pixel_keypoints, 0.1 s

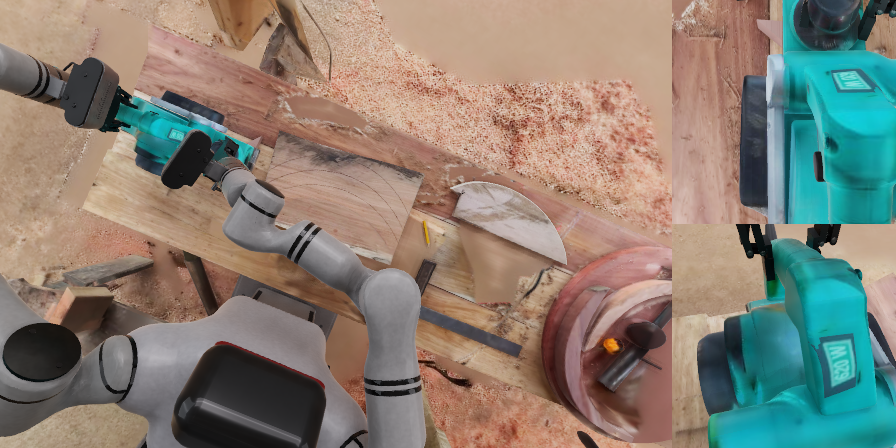R -246 -144 779, -43 -39 81, 59 -80 -8, 45. L -409 -214 735, 11 -4 99, -40 91 8, 34. Camera 920, 0 9 -100

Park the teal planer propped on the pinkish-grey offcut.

R392417498378398496383386500 L242307504289343501293328505
